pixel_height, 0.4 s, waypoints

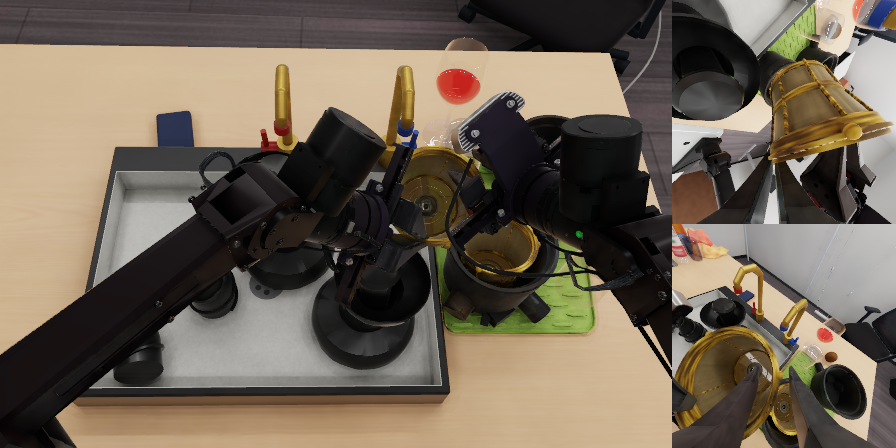R 164 547 391, -44 55 72, 75 -22 62, 32. L 106 580 318, 69 69 22, 36 -58 73, 3. Camera 853, 3 87 50, 100 -3 0

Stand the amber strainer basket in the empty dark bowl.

R468167306500500501468 L418238273500500500497
